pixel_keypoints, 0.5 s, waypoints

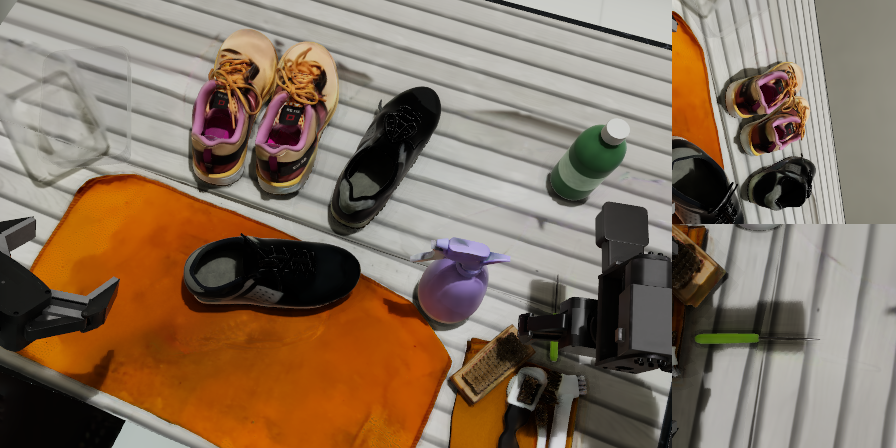R 288 149 758, 0 34 94, 98 17 -6, 107. L -265 27 645, 45 -45 77, 83 54 -17, 107. Camera 826, 0 -34 -94

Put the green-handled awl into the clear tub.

R769652514699670510760686514 L165627516312584498229490516
